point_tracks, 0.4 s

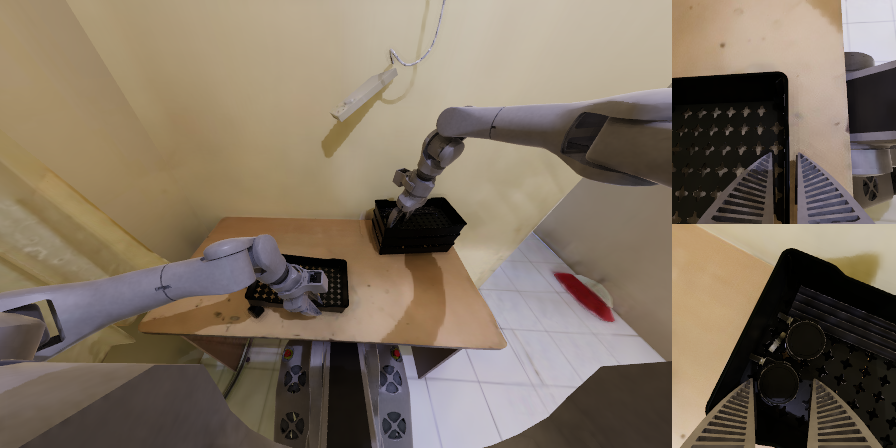R 245 -7 778, -10 59 80, 88 -31 35, 59. L -59 275 632, 32 64 70, -1 74 -67, 23. Base. Camera 670, 0 -75 -67
0: (408.6, 202.0, 0.682)
1: (388.9, 225.4, 0.764)
2: (404.1, 219.4, 0.792)
10: (301.6, 293.6, 0.548)
11: (317.5, 314.7, 0.617)
12: (318.5, 301.2, 0.646)
base: (0.000, 0.000, 0.000)

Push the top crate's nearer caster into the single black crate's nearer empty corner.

0: (407.2, 201.9, 0.687)
1: (387.4, 224.9, 0.770)
2: (402.6, 219.0, 0.798)
10: (302.2, 293.6, 0.548)
11: (318.1, 315.0, 0.616)
12: (319.1, 301.1, 0.646)
